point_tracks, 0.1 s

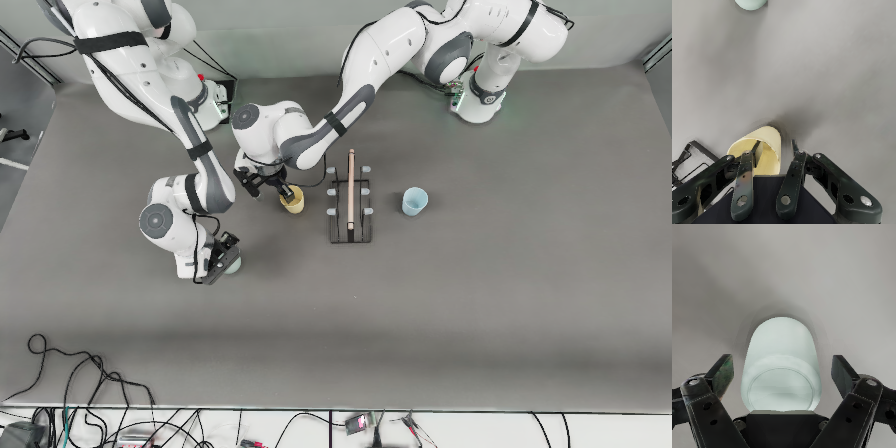R -348 112 922, 3 34 94, -64 73 -24, 85. L -169 -97 980, 10 41 91, -64 -67 37, 47. Camera 940, -4 -34 -94
0: (207.1, 250.0, 0.809)
1: (236.4, 247.6, 0.934)
2: (211.5, 273.1, 0.909)
10: (274.5, 174.2, 0.871)
11: (279.2, 188.3, 0.993)
12: (290.9, 201.1, 0.968)

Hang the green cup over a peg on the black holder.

0: (206.3, 248.8, 0.807)
1: (235.3, 247.0, 0.932)
2: (211.3, 271.6, 0.908)
10: (274.8, 173.0, 0.869)
11: (279.7, 186.9, 0.991)
12: (291.4, 199.8, 0.966)
